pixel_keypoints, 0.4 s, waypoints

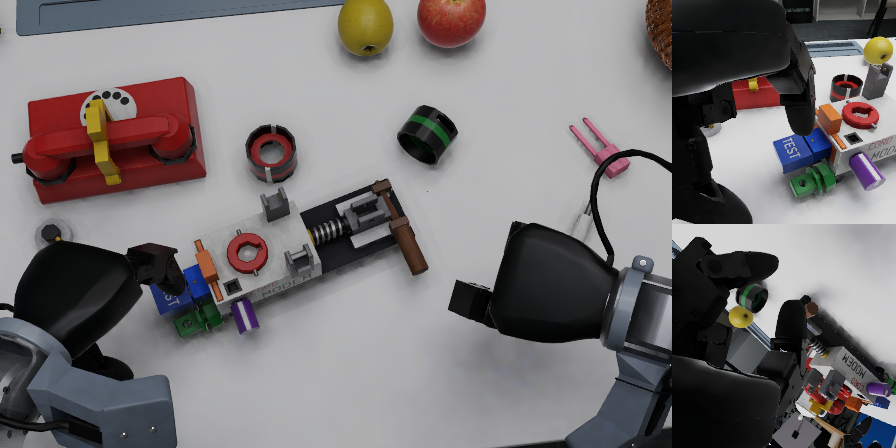R 150 64 709, -2 -1 100, -100 -5 -2, 26, tips 4 66 127, 3 100 122, -41 42 60. L -156 90 705, 26 37 89, -49 85 -21, 67, tips 0 -46 120, -4 -127 127, -40 -49 61. Camera 776, 0 -34 -94

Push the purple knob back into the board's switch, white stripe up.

R712638499703615500644610499t500501500i500498499 L267617485280721501365611491t500499500i500501500m500500500
